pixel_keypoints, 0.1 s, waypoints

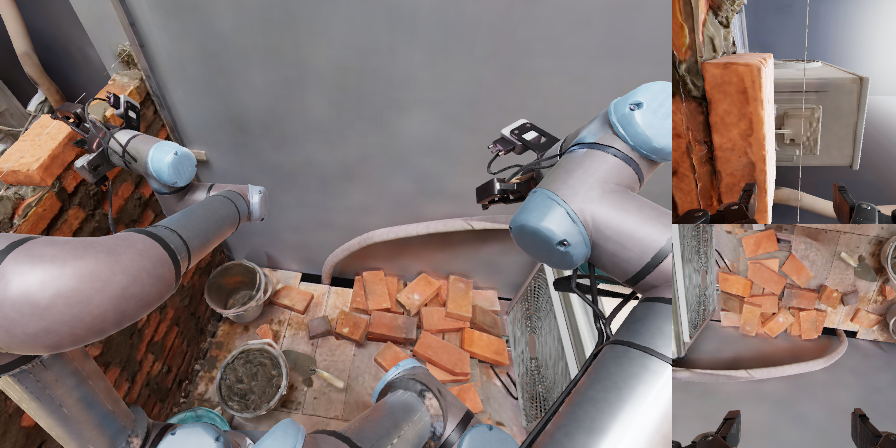R 309 -37 633, 2 19 98, -100 -1 2, 88. L -565 -201 750, -89 -31 32, -6 -63 -77, 65. Camera 1493, -3 -63 -78

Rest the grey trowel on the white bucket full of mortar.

L280343420226296426251349425
